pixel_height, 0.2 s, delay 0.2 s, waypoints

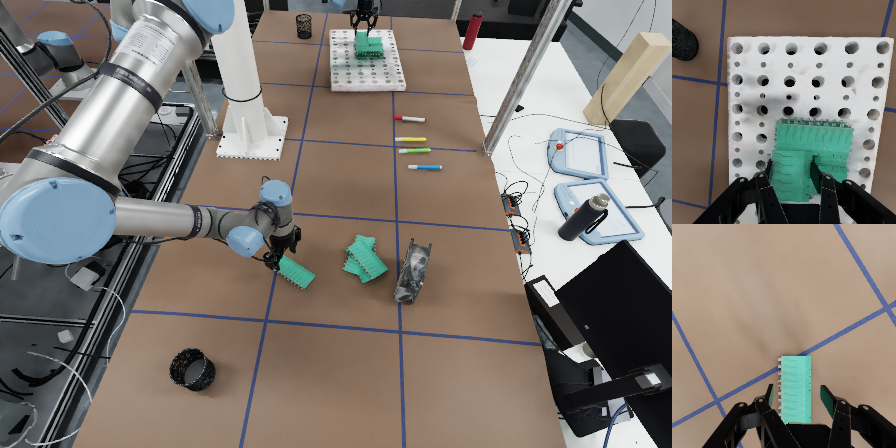R -149 949 530, -3 100 -5, 57 6 82, 76. L 143 877 1808, -6 99 -11, 100 7 4, 60. Camera 1004, 1 82 58, 100 -1 0

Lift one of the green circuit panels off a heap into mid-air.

R283260041500500500490 L361034120500500500466
